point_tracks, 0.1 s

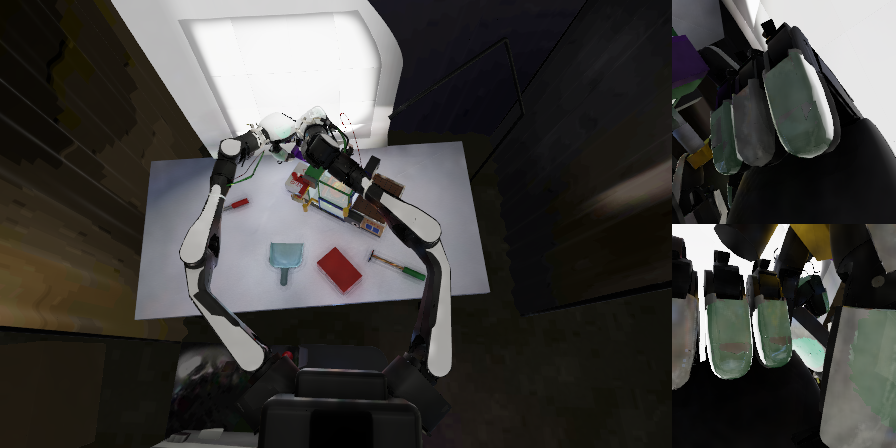R -47 -220 1026, -32 44 84, 29 89 -35, 19, tips 45 99 72, 49 54 77, 24 79 11, 36 79 -5, 51 78 -21. L -130 -233 1099, 59 43 69, 48 -87 13, 28, tips 21 -102 67, 22 -46 71, 16 -78 7, 32 -76 -5, 50 -74 -17. Camera 1191, 1 -35 -94
0: (332.7, 121.8, 0.926)
1: (318.2, 144.3, 1.033)
2: (321.9, 155.1, 1.019)
3: (0.045, 0.099, 0.072)
4: (0.049, 0.054, 0.077)
5: (0.024, 0.079, 0.011)
6: (0.036, 0.079, -0.005)
7: (0.051, 0.078, -0.021)
10: (267.4, 127.1, 1.016)
11: (298.5, 144.2, 1.102)
12: (291.1, 156.9, 1.096)
13: (0.021, -0.102, 0.067)
14: (0.022, -0.046, 0.071)
15: (0.016, -0.078, 0.007)
16: (0.032, -0.076, -0.005)
17: (0.050, -0.074, -0.017)

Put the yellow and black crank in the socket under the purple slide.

0: (331.8, 124.1, 0.932)
1: (318.9, 148.8, 1.037)
2: (320.9, 154.3, 1.030)
10: (267.6, 127.3, 1.016)
11: (295.8, 148.2, 1.102)
12: (292.7, 153.5, 1.099)
